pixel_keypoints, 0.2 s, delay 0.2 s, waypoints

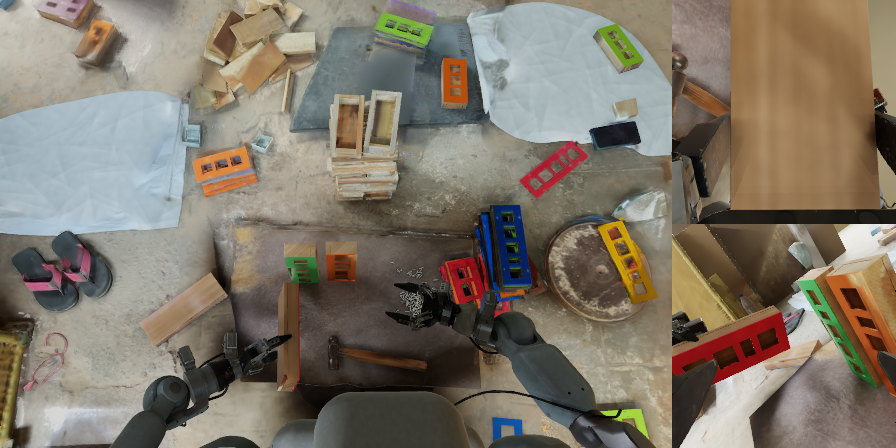R 133 181 1277, -95 -24 20, 30 -57 76, 100. L -120 289 1259, 82 -29 49, 25 -59 -76, 81. Camera 1513, -1 -37 -93

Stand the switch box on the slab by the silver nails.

R602633485548634474557595493 L422707503470673493468682475
